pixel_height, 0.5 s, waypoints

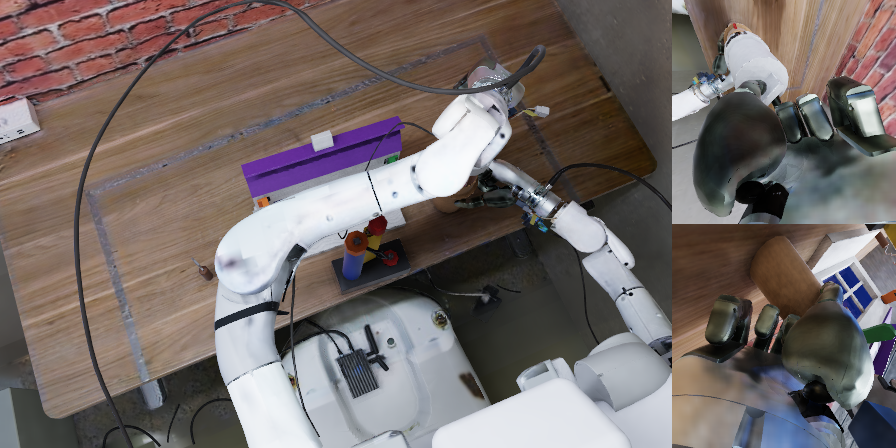R 268 1275 483, -98 17 -11, 11 0 -99, 68, tips 37 -123 244, 36 -209 245, 32 -140 150, 53 -143 142, 67 -149 120. L 260 972 491, 0 100 0, 31 0 95, 9, tips -3 155 233, -4 176 232, 4 149 142, 22 153 132, 41 163 118. Camera 1357, 0 95 30, 100 0 0

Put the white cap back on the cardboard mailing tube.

R458188082500501499456i500500500m500500500 L489125382500501501491t500500500i500500500m500500500r500500500
